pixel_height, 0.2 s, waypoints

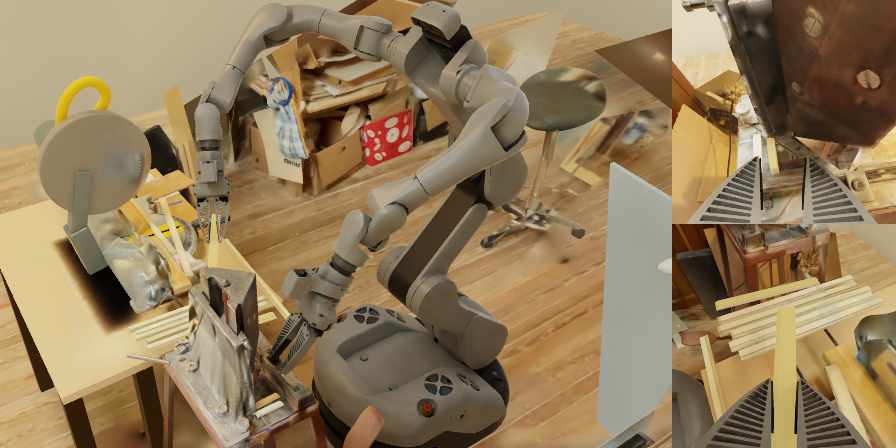R -335 1143 1601, 6 80 -59, -99 -1 -10, 23. L -118 1102 1095, -53 78 -33, -44 8 89, 43. Base. Camera 1320, 0 56 83, 100 0 0

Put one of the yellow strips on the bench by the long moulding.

R214238179501497500488 L281359220499500500501 B500500500
